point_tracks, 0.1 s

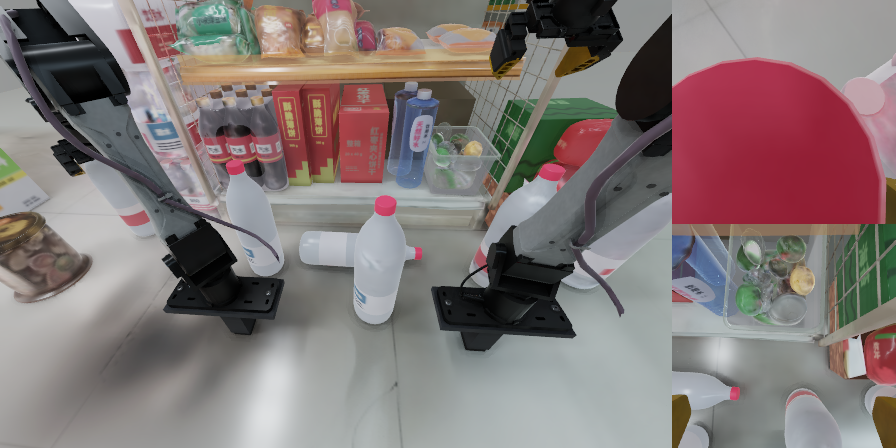R 336 -266 426, 6 30 95, 100 1 -7, 94. L -624 -166 661, -50 27 82, 64 -53 56, 89. Camera 549, -4 -74 -67
0: (596.8, -15.4, 0.311)
1: (496.7, 70.7, 0.430)
2: (566.3, 68.5, 0.422)
10: (88.2, 137.3, 0.562)
11: (125.6, 154.5, 0.691)
12: (77.9, 170.5, 0.630)

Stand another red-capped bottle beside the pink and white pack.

0: (596.8, -15.5, 0.311)
1: (496.7, 70.6, 0.430)
2: (566.3, 68.3, 0.422)
10: (87.4, 136.3, 0.561)
11: (124.7, 153.5, 0.690)
12: (77.0, 169.4, 0.629)
